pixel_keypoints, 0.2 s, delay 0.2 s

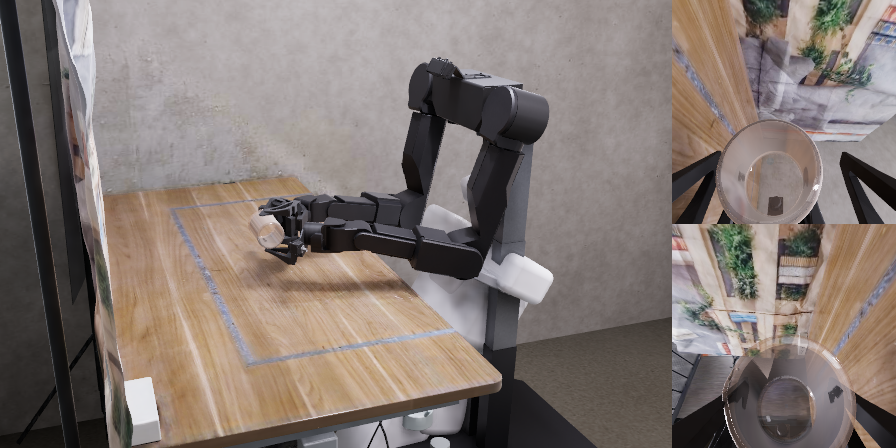R -180 9 1890, -64 27 -72, 0 94 35, 67. L -164 16 1847, -98 -7 16, 1 -93 -36, 99. Camera 791, 0 -94 -34

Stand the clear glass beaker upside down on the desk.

R461488500428493503430518496 L481516499433480501434543498
